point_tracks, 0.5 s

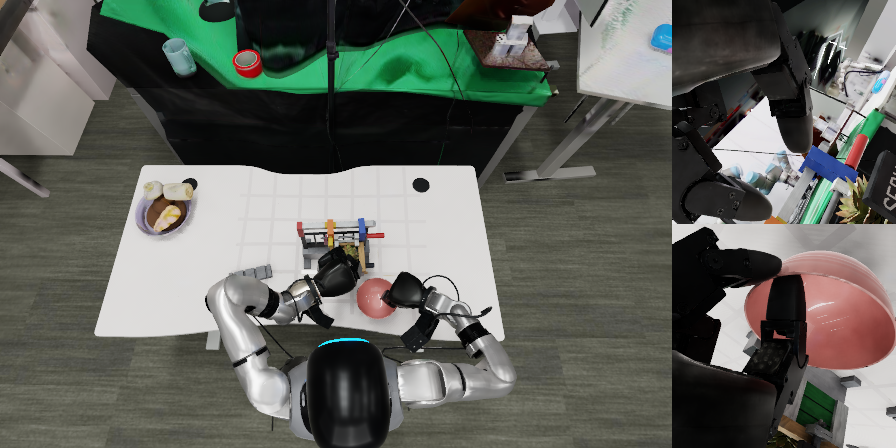R 168 218 977, 0 42 91, -94 -30 14, 1, tips -7 84 123, 3 95 122, -44 50 62. L 8 87 891, 0 -50 86, -100 1 1, 35, tips -15 -65 127, -16 -111 126, -52 -47 58. Camera 1077, -2 -42 -91
0: (405.0, 292.7, 0.869)
1: (401.2, 305.0, 0.976)
2: (393.6, 302.4, 0.979)
3: (-0.007, 0.084, 0.123)
4: (0.003, 0.095, 0.122)
5: (-0.044, 0.050, 0.062)
10: (339.4, 290.9, 0.787)
11: (328.1, 259.1, 0.891)
12: (350.3, 259.0, 0.890)
13: (-0.015, -0.065, 0.127)
14: (-0.016, -0.111, 0.126)
15: (-0.052, -0.047, 0.058)

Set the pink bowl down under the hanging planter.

0: (404.9, 292.9, 0.869)
1: (400.9, 305.0, 0.976)
2: (393.8, 302.5, 0.979)
3: (-0.007, 0.083, 0.123)
4: (0.003, 0.096, 0.122)
10: (326.2, 314.3, 0.805)
11: (334.2, 274.9, 0.899)
12: (350.1, 280.9, 0.893)
13: (-0.015, -0.070, 0.126)
14: (-0.014, -0.107, 0.125)
